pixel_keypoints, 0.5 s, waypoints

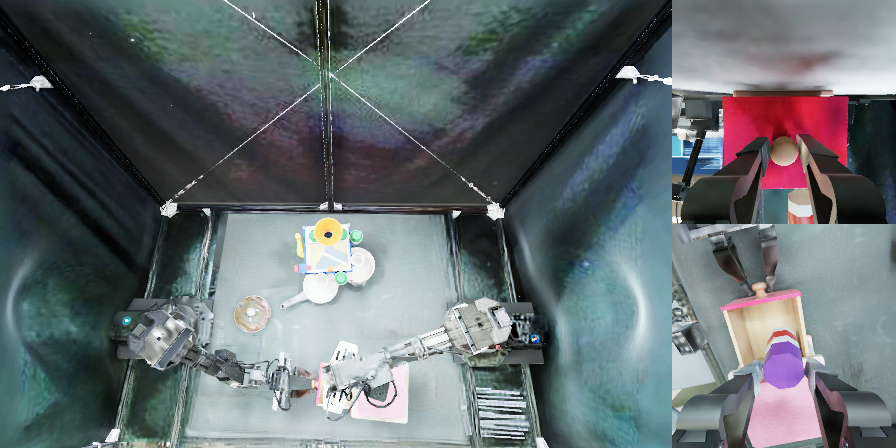R 3 383 957, -1 38 92, 28 -89 37, 35. L -66 463 1095, 95 20 25, 9 -91 41, 21. Camera 1241, -1 -41 -91

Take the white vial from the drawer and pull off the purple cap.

R503660493492666505500644494 L437732500478729498476748502
